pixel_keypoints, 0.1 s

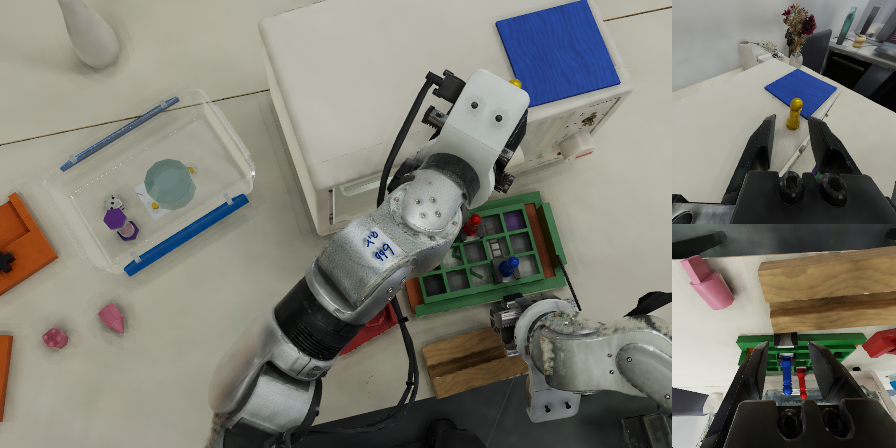R 191 87 788, -7 -11 99, -98 17 -5, 39. L 146 -106 659, 50 -64 58, 85 51 -15, 31. Camera 819, 0 -26 -97

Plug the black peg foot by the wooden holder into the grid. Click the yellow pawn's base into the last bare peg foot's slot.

R722667512709616510650632510 L617435506699334504644288504
